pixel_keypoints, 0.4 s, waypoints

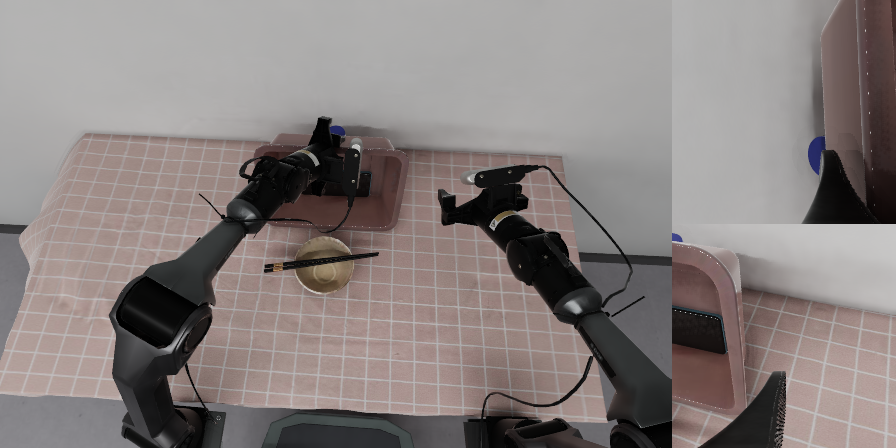R 241 -60 765, -17 -47 87, 98 -17 10, 89. L 4 -147 816, 42 -37 83, -11 89 45, 35. Camera 877, 2 -40 -92

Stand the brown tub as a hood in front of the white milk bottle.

R663495499601458499659444500 L475412497502412499504365497
